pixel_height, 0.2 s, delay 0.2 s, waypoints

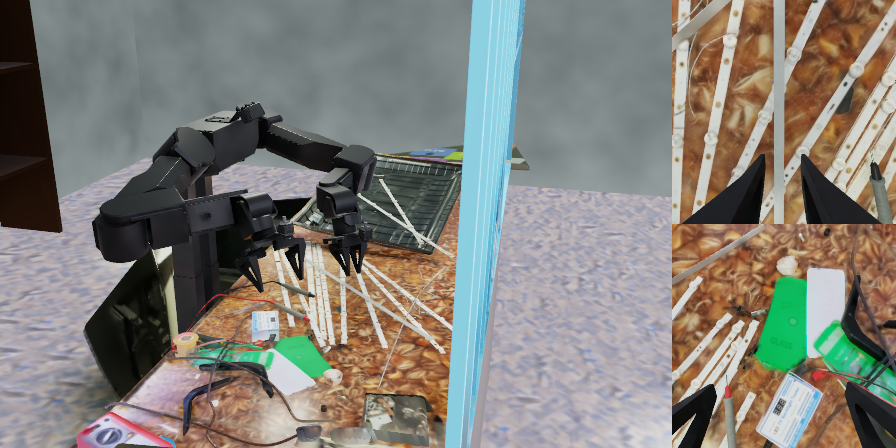R -119 621 1349, 34 83 -45, -78 -1 -62, 99. L 41 692 1564, 19 94 -29, -85 1 -53, 27. Camera 759, 0 34 94, 100 0 0

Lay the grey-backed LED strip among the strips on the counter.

R280281137500499501500 L349255099498501500501
